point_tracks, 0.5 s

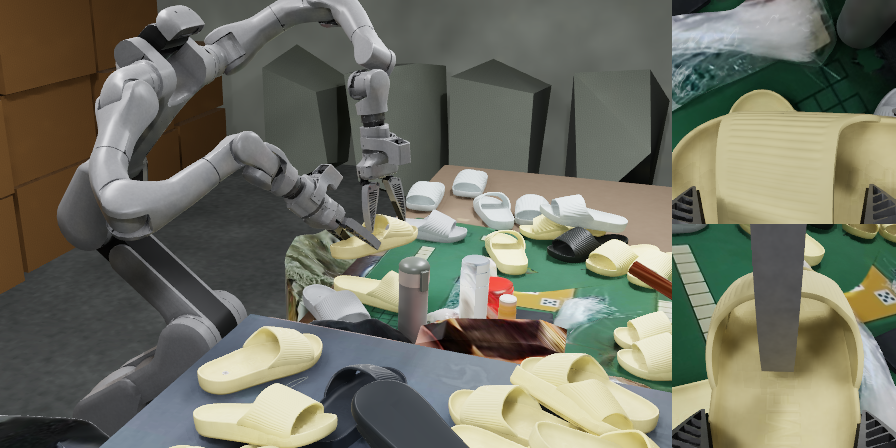R 60 43 1889, 63 51 59, 65 6 -75, 88. L 122 -4 1942, 13 97 22, -75 24 -62, 98. Camera 879, 0 -94 -34
0: (329.3, 216.3, 1.818)
1: (346.4, 240.3, 1.929)
2: (377.2, 244.0, 1.848)
10: (380.3, 174.2, 1.916)
11: (368.5, 228.2, 1.906)
12: (402.9, 216.7, 1.978)

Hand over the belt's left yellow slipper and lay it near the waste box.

0: (329.3, 216.3, 1.818)
1: (347.1, 240.4, 1.927)
2: (376.4, 243.9, 1.850)
10: (380.6, 175.4, 1.914)
11: (371.2, 228.8, 1.907)
12: (401.1, 218.9, 1.971)
